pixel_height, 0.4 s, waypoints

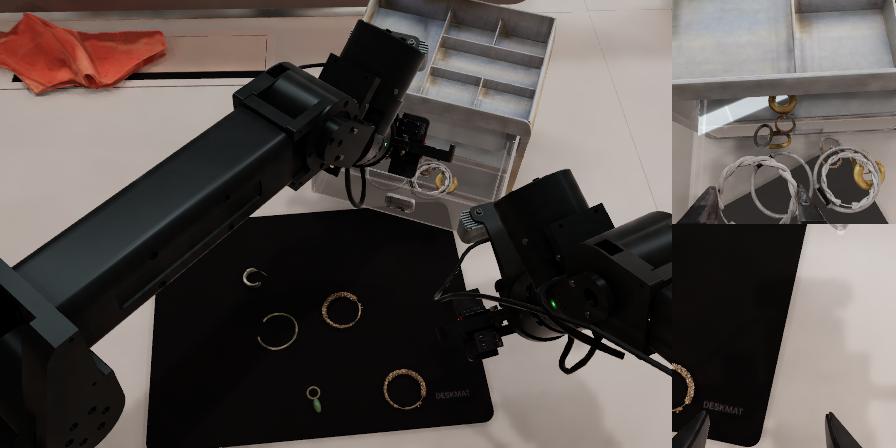R 160 608 305, -11 93 36, 96 0 29, 54. L 43 557 496, 22 73 65, 94 1 -34, 39. Camera 713, 0 83 56, 100 1 0

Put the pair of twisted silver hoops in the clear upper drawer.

R458359070504485502501 L398135128502499498494
